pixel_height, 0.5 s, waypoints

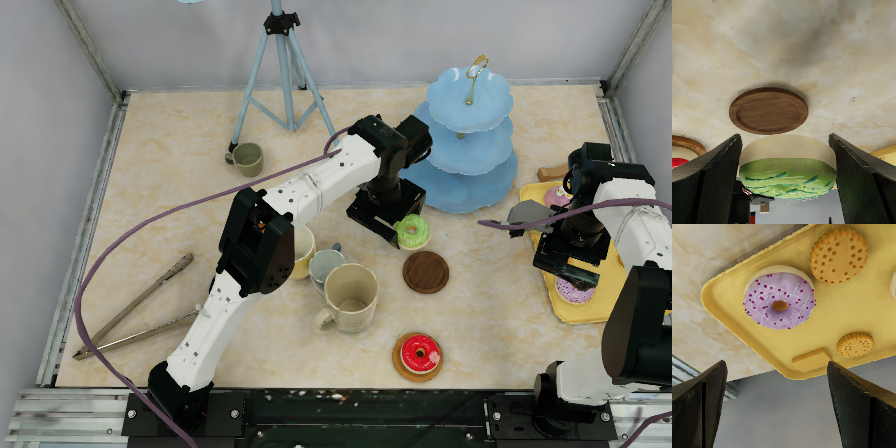R 396 875 403, 6 100 2, 41 -4 91, 73. L 94 902 494, 13 99 -1, 62 -7 78, 64. Camera 979, -3 87 49, 100 4 0

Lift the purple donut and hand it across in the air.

R579268082498519506499 L399241054492499507497
